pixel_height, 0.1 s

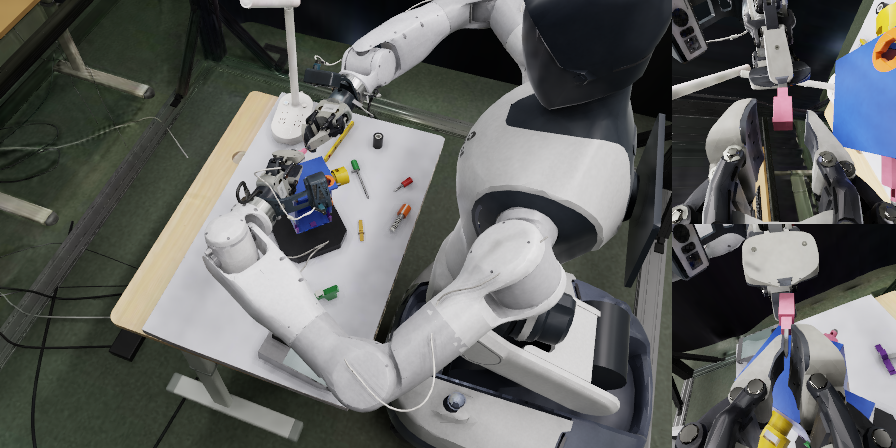R -52 912 774, -51 8 -86, -81 30 51, 2. L -78 908 732, 41 15 90, 20 95 -25, 31. Camera 1244, 0 84 54, 100 0 0

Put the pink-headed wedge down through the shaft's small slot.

R310146332500500500498 L296160336500500500495
